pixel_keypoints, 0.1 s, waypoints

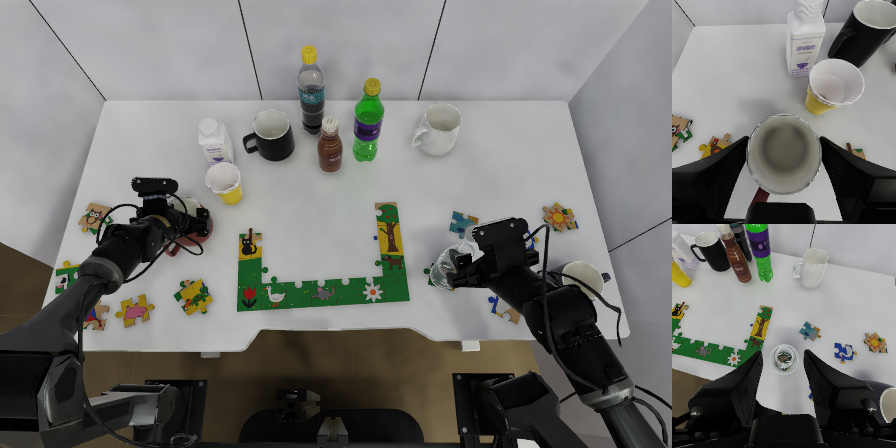R 228 46 701, -19 -29 94, 96 -26 11, 51. L -312 -17 846, 1 -21 98, 100 2 0, 86. Camera 850, 0 -40 -92

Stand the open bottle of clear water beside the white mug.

R668583528613548525645533523 L324506500372489500327487500
